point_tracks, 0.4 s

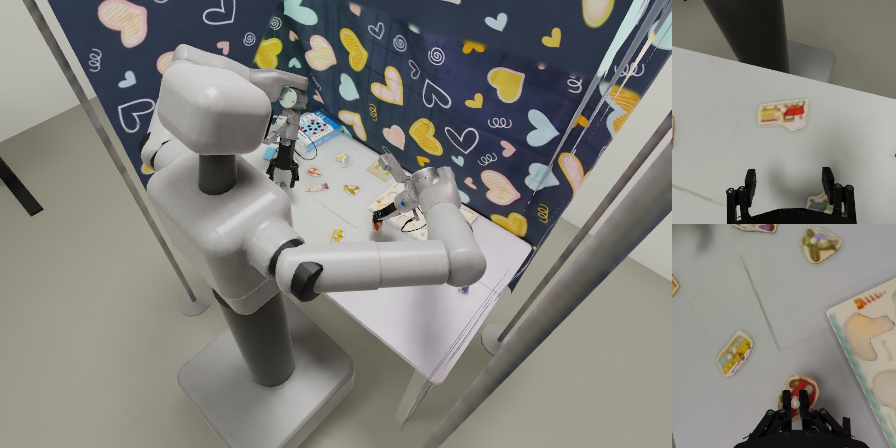R 127 -15 1307, -41 30 86, 86 -18 48, 9. L -173 -138 1389, -17 95 27, -92 -25 30, 69. Camera 1118, 0 -60 -80
0: (399.8, 205.3, 1.204)
1: (374.3, 219.8, 1.300)
2: (382.1, 218.1, 1.314)
10: (287.2, 143.2, 1.357)
11: (269.6, 177.6, 1.402)
12: (294.2, 183.9, 1.376)

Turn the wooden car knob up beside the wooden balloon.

0: (395.1, 204.6, 1.210)
1: (373.8, 221.8, 1.309)
2: (379.3, 220.3, 1.318)
10: (273.9, 140.7, 1.365)
11: (255.0, 172.8, 1.417)
12: (278.2, 181.5, 1.388)
